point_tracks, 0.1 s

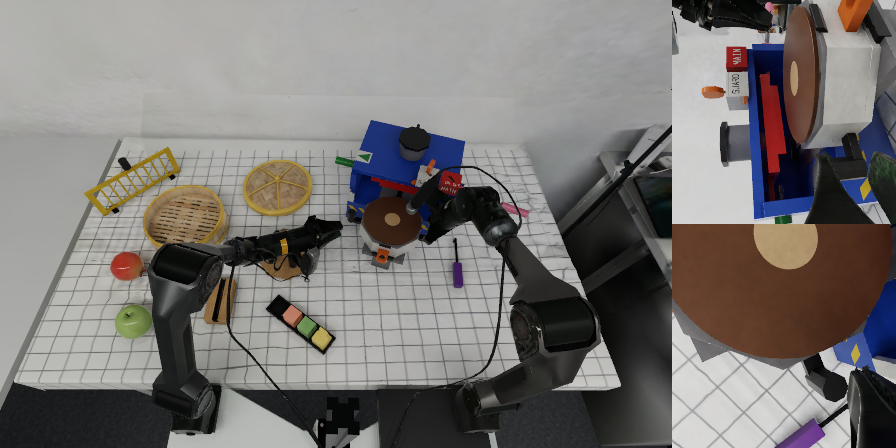R 239 -1 894, -11 19 98, 63 -75 21, 0. L 1 15 915, 91 -23 34, -15 59 80, 26. Camera 910, 2 -55 -84
0: (453.2, 213.1, 0.776)
1: (430.3, 226.6, 0.891)
2: (434.9, 220.5, 0.896)
10: (291.4, 241.8, 0.874)
11: (335.2, 235.2, 0.933)
12: (338.0, 224.8, 0.896)

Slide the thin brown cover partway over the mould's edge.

0: (451.7, 219.6, 0.794)
1: (427.7, 230.9, 0.909)
2: (432.1, 224.8, 0.914)
10: (291.4, 241.9, 0.874)
11: (335.2, 235.2, 0.933)
12: (338.0, 224.8, 0.897)
